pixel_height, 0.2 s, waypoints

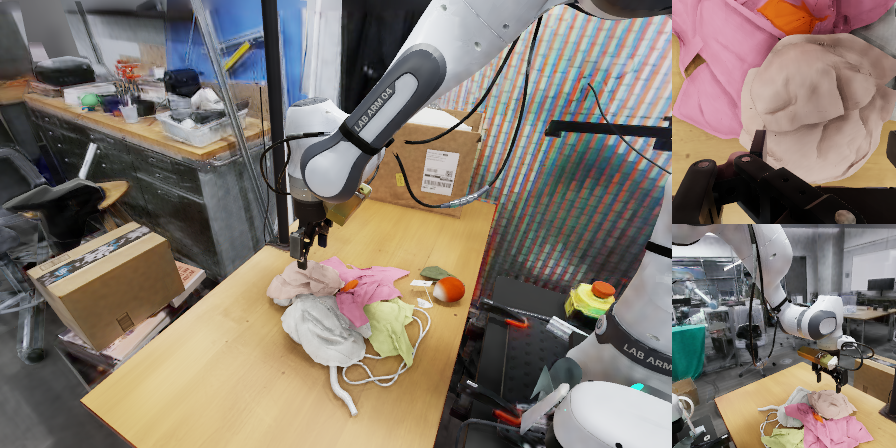R -38 476 584, 2 100 -1, -45 0 -89, 88. Camera 609, 2 55 84, 100 -3 0

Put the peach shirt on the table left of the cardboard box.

R311274082501500502500
